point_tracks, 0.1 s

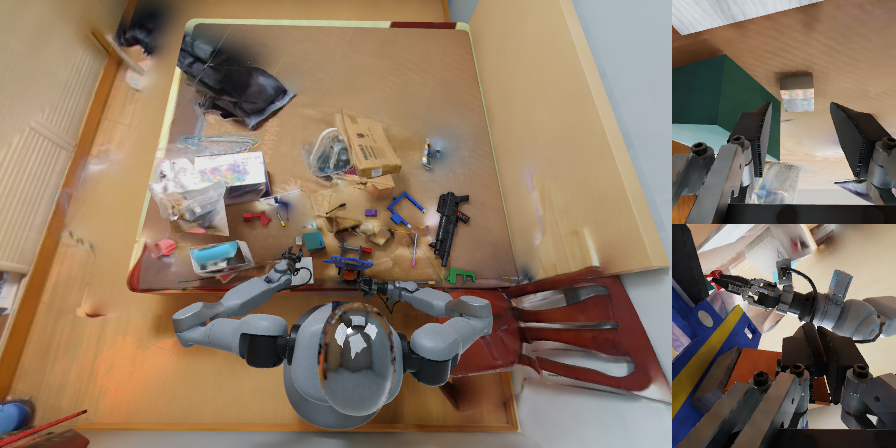R 46 266 1317, -98 -18 3, -14 64 -75, 10. L -200 123 1438, 10 -35 93, -99 -16 4, 44. Camera 1454, 1 -32 -95
0: (371.5, 286.1, 1.313)
1: (346.3, 278.8, 1.329)
2: (345.6, 284.0, 1.306)
10: (290.7, 259.3, 1.326)
11: (290.3, 247.2, 1.439)
12: (302.7, 249.2, 1.436)

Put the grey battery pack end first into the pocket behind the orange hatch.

0: (371.5, 286.0, 1.313)
1: (346.2, 279.6, 1.325)
2: (345.7, 283.0, 1.310)
10: (291.5, 256.8, 1.350)
11: (291.0, 245.0, 1.462)
12: (303.2, 247.0, 1.460)
